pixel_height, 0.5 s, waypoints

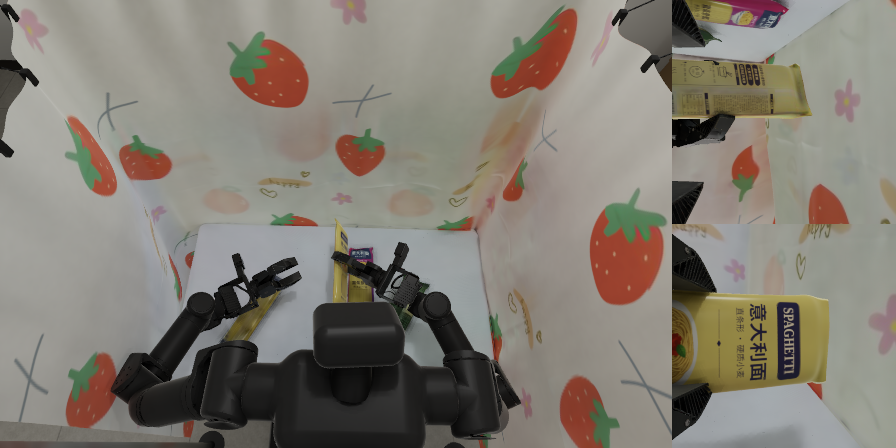R 17 1174 510, -78 33 52, 37 93 -3, 75. L -91 1138 479, 89 -3 46, -3 -100 -1, 108. Camera 1333, 1 88 48, 100 -1 0

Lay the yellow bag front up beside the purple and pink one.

R333265124498499435483 L284265191499499502499
